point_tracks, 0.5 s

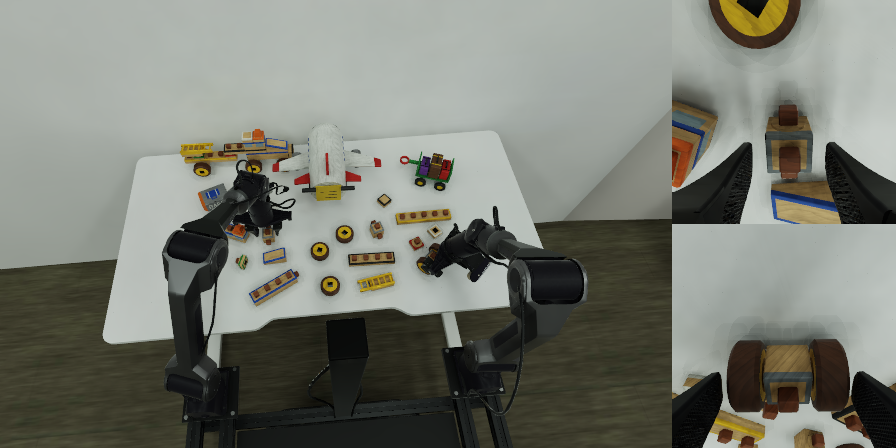R 269 88 1053, -23 27 93, -69 63 -36, 88. L -192 19 1104, 1 50 87, 100 -8 3, 49. Camera 1007, -1 -50 -87
0: (460.7, 247.3, 0.941)
1: (449.0, 244.2, 1.072)
2: (424.6, 270.7, 1.034)
10: (259.5, 207.7, 1.000)
11: (279.5, 229.8, 1.105)
12: (254.9, 231.7, 1.103)

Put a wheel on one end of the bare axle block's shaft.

0: (460.7, 247.4, 0.941)
1: (449.1, 244.2, 1.072)
2: (424.5, 270.9, 1.034)
10: (260.8, 212.3, 1.017)
11: (280.6, 233.3, 1.122)
12: (256.1, 235.2, 1.120)
